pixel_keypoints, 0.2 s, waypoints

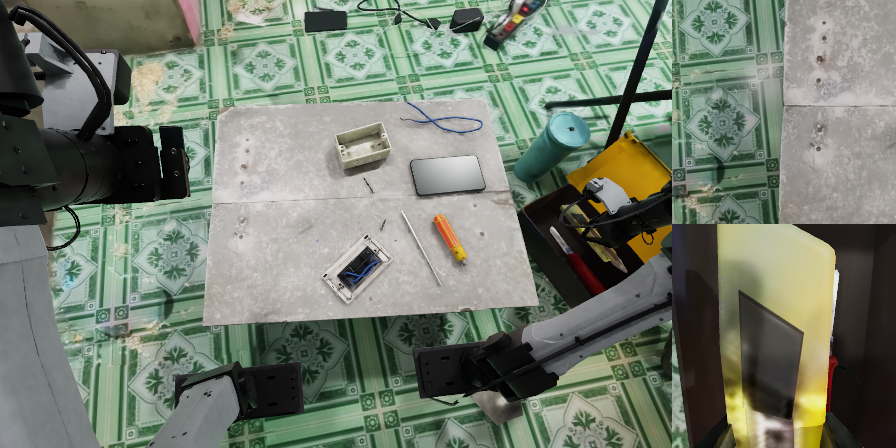R 566 17 799, -8 26 96, 87 -45 19, 35. L -219 -65 397, -9 -18 98, 100 -6 8, 97. Camera 668, 4 -29 -95

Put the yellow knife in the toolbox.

R792500545743523543749517535 L231417500358408500243416500
